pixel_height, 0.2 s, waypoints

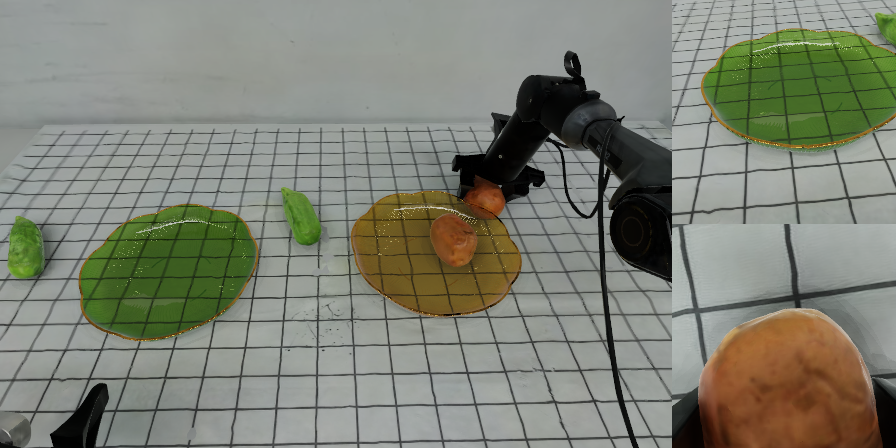R 249 480 551, -11 96 24, 98 14 -12, 60. L -267 369 154, 5 34 94, 100 6 -7, 102. Camera 503, 0 71 71, 100 0 0

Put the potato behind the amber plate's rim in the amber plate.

R479195022500500500460 L037396134
